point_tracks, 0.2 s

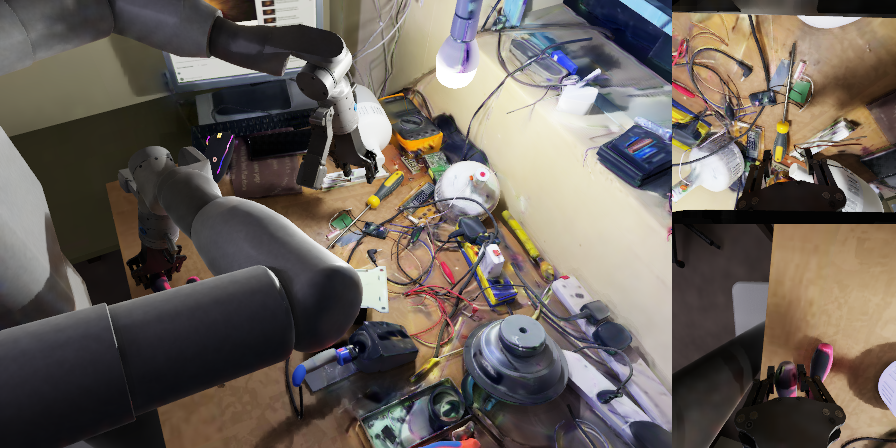R -308 93 853, -28 59 75, 80 -29 53, 30. L 44 -97 969, 23 55 80, -85 -29 45, 44. Camera 825, 0 -61 -80
0: (157.8, 238.6, 0.763)
1: (142.1, 283.5, 0.840)
2: (171.1, 273.5, 0.866)
10: (345.1, 131.1, 0.873)
11: (344.5, 170.4, 0.983)
12: (373.1, 178.5, 0.955)

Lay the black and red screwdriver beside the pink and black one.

0: (155.3, 244.4, 0.783)
1: (149.3, 283.7, 0.870)
2: (160.8, 280.3, 0.880)
10: (349.8, 134.1, 0.876)
11: (348.9, 168.7, 0.990)
12: (377.1, 178.6, 0.962)
